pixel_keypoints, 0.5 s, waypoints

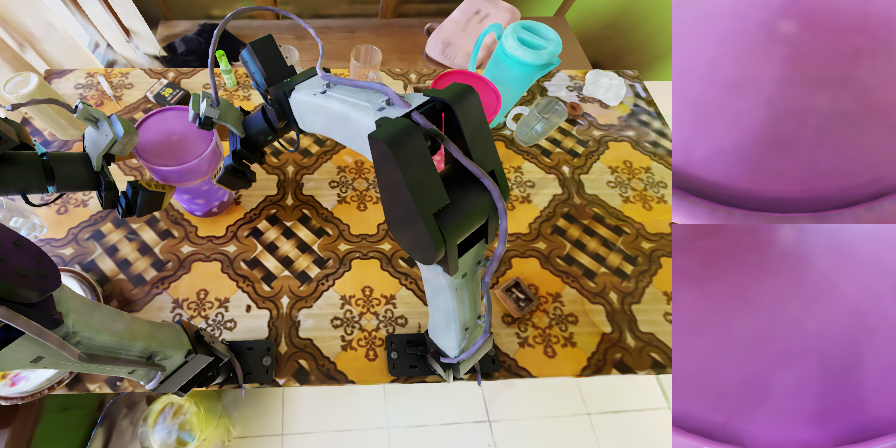R -216 -123 522, -86 36 37, -19 -89 42, 94. L -308 -94 492, 64 -18 75, 57 76 -31, 94. Camera 574, 2 -38 -93

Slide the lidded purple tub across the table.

R464373429410466421400382415 L272446462377474452350401462
